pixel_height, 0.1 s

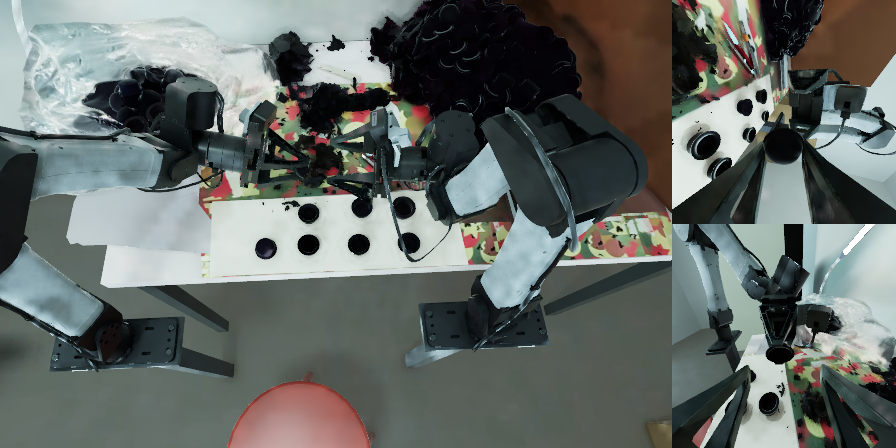R 0 573 358, -100 2 5, 5 4 100, 73. L -65 581 353, 96 28 -6, 28 -96 1, 40. Camera 719, 0 92 39, 100 0 0

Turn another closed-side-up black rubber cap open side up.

R330159147500500500501 L303161149500499474495
